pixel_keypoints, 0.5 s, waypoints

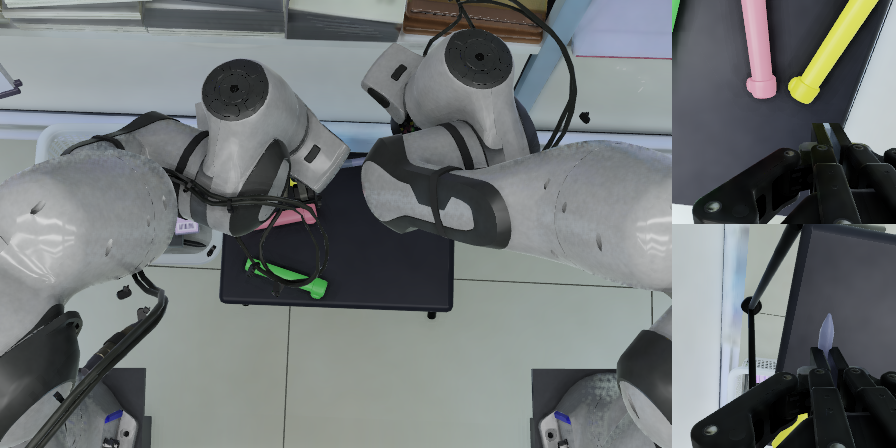R 81 -92 1356, -18 21 96, 12 97 -19, 8. L -29 -77 1372, 21 16 96, -12 -97 19, 8. Camera 1145, -1 -19 -98

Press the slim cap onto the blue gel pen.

R581353501557383500559405501 L459378499481400498482422500
